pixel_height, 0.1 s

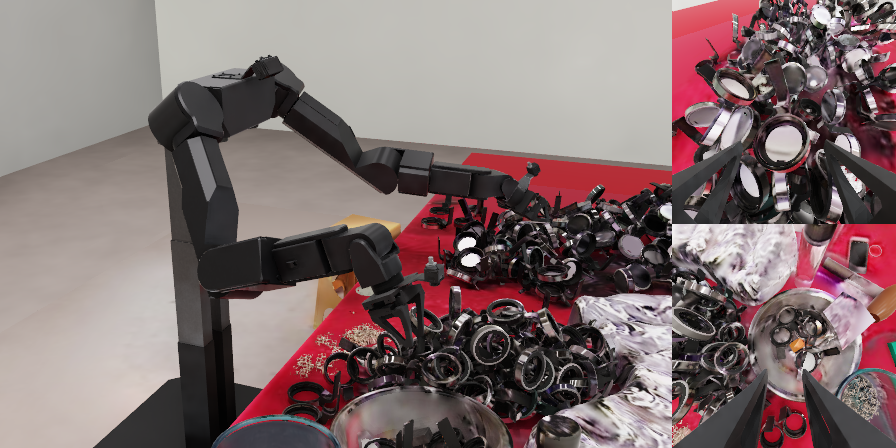R 129 608 1120, 43 87 -25, -52 0 -86, 39. L 538 674 1937, 68 62 38, 49 0 -87, 93. Base. Camera 835, 0 34 94, 100 0 0

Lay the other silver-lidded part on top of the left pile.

R413335227500500500501 L533213161500500500501 B500500500
